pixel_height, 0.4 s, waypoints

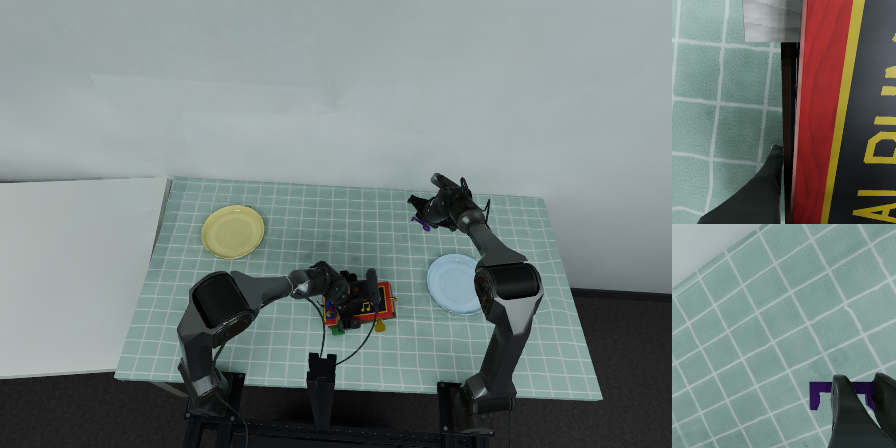R 272 911 589, -5 93 36, 83 24 -50, 16. L 74 972 352, 33 94 8, 5 7 -100, 87. Camera 1025, 2 85 53, 100 -3 0

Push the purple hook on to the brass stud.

R429232139489519521485 L363303084505493484487
